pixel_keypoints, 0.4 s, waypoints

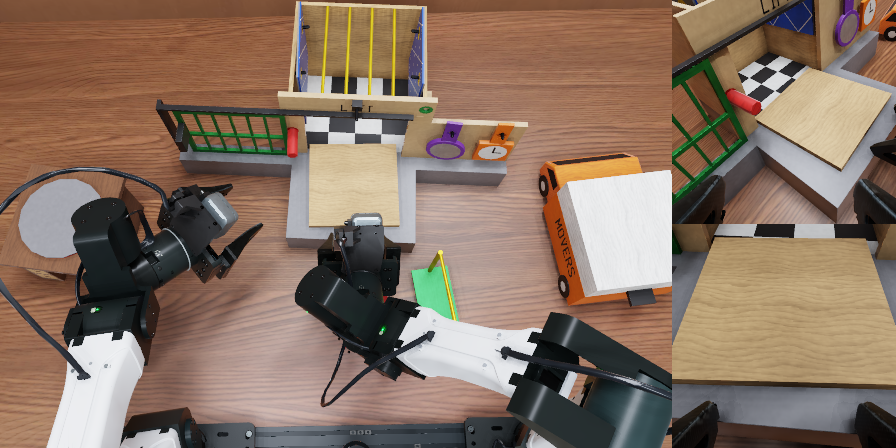R 31 24 859, -3 -62 78, 100 -4 1, 68. L -130 -17 759, 68 -49 54, 63 77 -10, 60. Camera 893, 0 -33 -94

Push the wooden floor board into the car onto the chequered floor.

R523607498490517495551517494 L312538495414510471378435486
